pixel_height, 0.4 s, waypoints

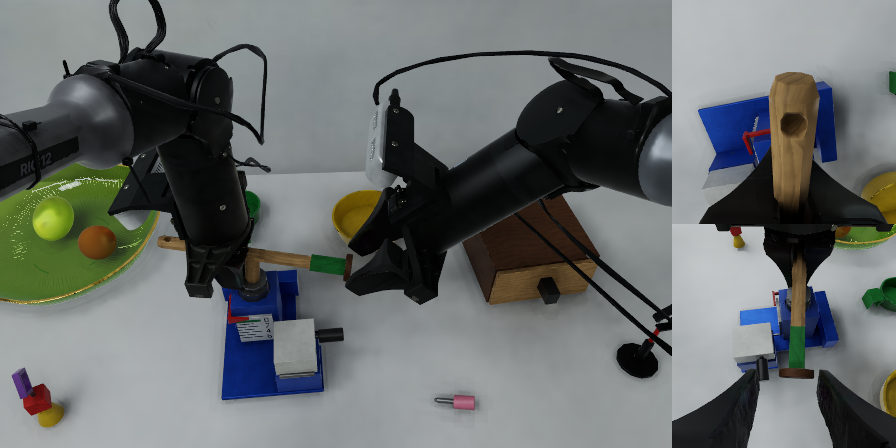R 12 408 343, -70 71 6, 8 0 100, 42. L -120 447 363, 2 100 3, 11 -3 99, 7. Camera 540, -2 72 69, 100 3 0

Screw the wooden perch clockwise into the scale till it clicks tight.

R352267122500503500498 L231273094500500500497
